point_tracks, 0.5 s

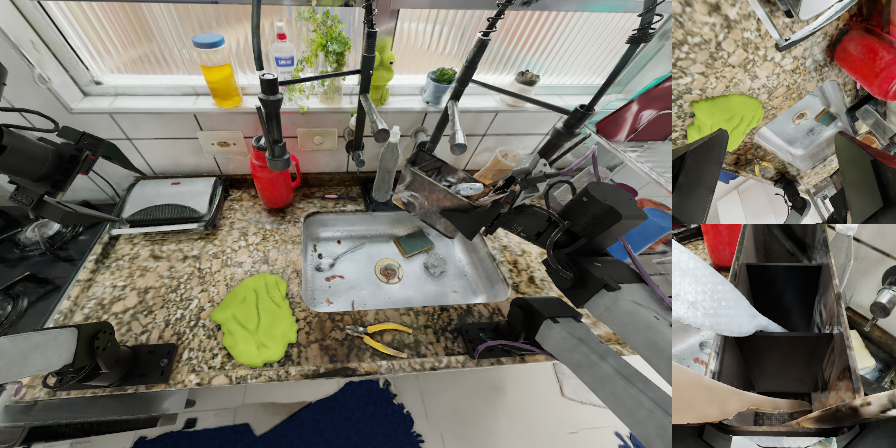R 253 -46 497, -75 -52 41, 66 -64 39, 63. L -380 -53 415, 11 23 97, 38 -91 17, 86. Camera 561, 3 -61 -79
0: (514.7, 232.7, 0.447)
1: (445.3, 214.9, 0.481)
2: (463.4, 191.1, 0.513)
10: (28.5, 161.3, 0.299)
11: (137.7, 168.1, 0.424)
12: (105.8, 221.4, 0.406)

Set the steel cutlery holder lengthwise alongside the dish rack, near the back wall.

0: (536.5, 252.4, 0.472)
1: (472.9, 226.8, 0.527)
2: (481.8, 217.4, 0.545)
10: (28.5, 161.3, 0.299)
11: (137.7, 168.1, 0.424)
12: (105.7, 221.4, 0.406)
